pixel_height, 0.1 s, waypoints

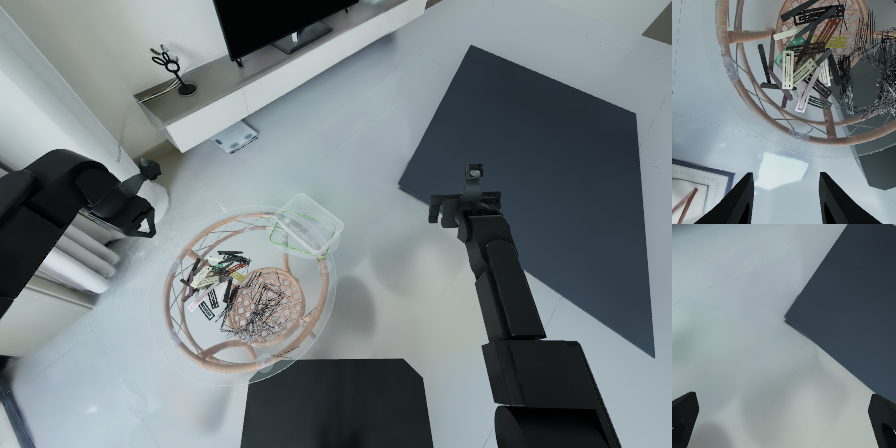R 296 522 384, 9 54 84, 99 -14 -2, 99. L -386 492 275, 0 100 0, 91 0 -41, 37. Base. Camera 793, 2 86 51, 100 -2 0

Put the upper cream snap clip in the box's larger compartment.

R454200265 L143231291500501499499 B500500500
